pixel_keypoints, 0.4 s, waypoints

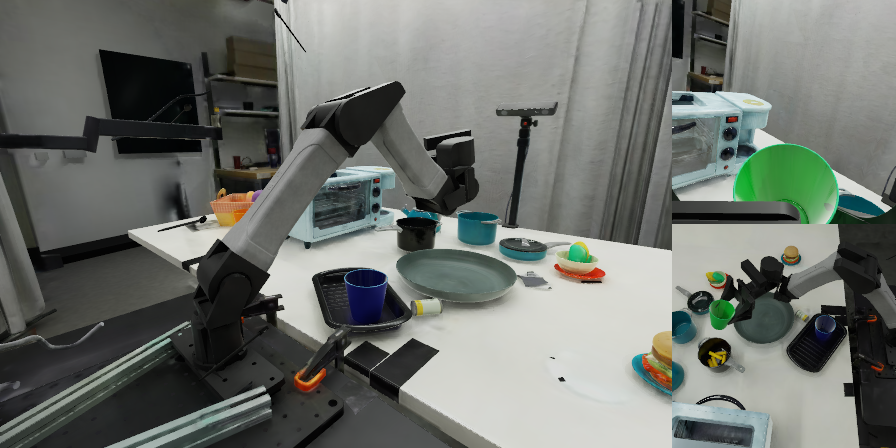R 254 -95 827, -1 -36 93, 98 -18 -6, 67. Camera 327, -3 -97 -26

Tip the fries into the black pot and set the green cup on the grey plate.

R614480419590469441624465427
